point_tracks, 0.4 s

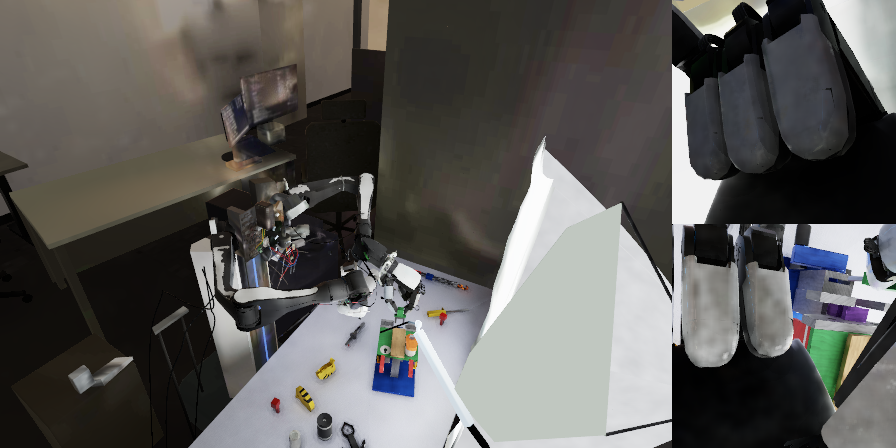R 100 196 1274, 66 -25 70, 32 -76 -57, 89, tips 29 131 76, 31 16 84, 22 77 10, 38 76 -3, 52 74 -17. L 210 284 1274, -14 94 -30, 98 10 -15, 18, tips 33 -90 73, 34 -45 75, 21 -71 12, 36 -70 -1, 51 -70 -13. Camera 1092, 0 -85 -53
0: (342.8, 298.3, 1.189)
1: (360.9, 295.2, 1.305)
2: (373.1, 272.6, 1.243)
3: (0.029, 0.131, 0.076)
4: (0.031, 0.016, 0.084)
5: (0.022, 0.077, 0.010)
6: (0.038, 0.076, -0.003)
7: (0.052, 0.074, -0.017)
10: (403.9, 275.1, 1.310)
11: (406.4, 312.2, 1.271)
12: (394.5, 310.5, 1.276)
13: (0.033, -0.090, 0.073)
14: (0.034, -0.045, 0.075)
15: (0.021, -0.071, 0.012)
16: (0.036, -0.070, -0.001)
17: (0.051, -0.070, -0.013)

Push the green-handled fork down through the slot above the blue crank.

0: (342.7, 298.3, 1.189)
1: (360.6, 295.7, 1.306)
2: (373.3, 272.1, 1.241)
4: (0.032, 0.017, 0.084)
10: (403.9, 276.7, 1.311)
11: (403.6, 313.3, 1.273)
12: (397.4, 312.5, 1.277)
